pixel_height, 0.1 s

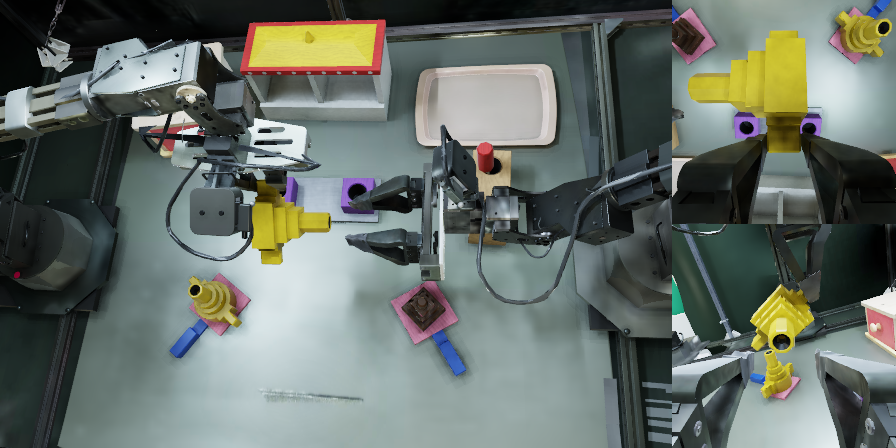R -95 646 243, -100 0 7, 7 28 96, 44. L -201 621 291, -1 100 -8, -100 0 8, 26. Camera 854, -17 92 35, 98 18 0

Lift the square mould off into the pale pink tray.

R356222208500500501501 L268185233500500500487
